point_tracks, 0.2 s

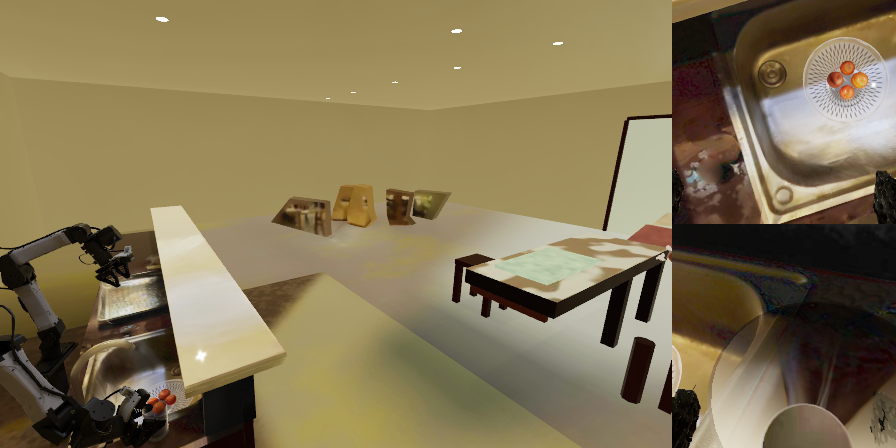R -544 576 958, 56 19 81, 79 19 -59, 85. L -891 233 1331, 47 84 29, 20 22 -95, 94. Camera 848, 0 -97 -24
0: (109.4, 429.1, 0.862)
1: (146.9, 406.9, 0.989)
2: (162.8, 425.9, 0.927)
10: (102.5, 256.7, 1.296)
11: (115.8, 285.5, 1.277)
12: (127.8, 274.9, 1.386)

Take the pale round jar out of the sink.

0: (110.6, 428.9, 0.858)
1: (149.9, 408.4, 0.982)
2: (163.9, 426.5, 0.920)
